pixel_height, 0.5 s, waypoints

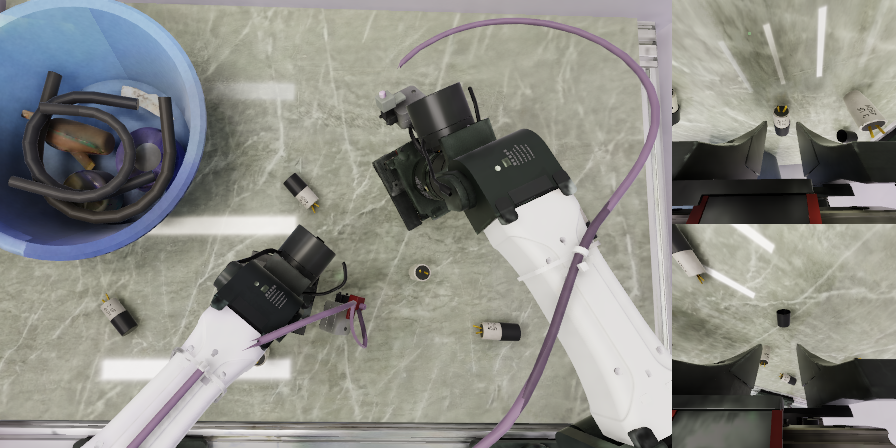R 141 597 95, -12 97 19, 86 0 51, 56. L -98 663 -31, -1 100 0, -24 -1 -97, 48. Camera 701, 3 99 10, 100 -3 0

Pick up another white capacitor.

R422198106500500499501 L264285018500500500500
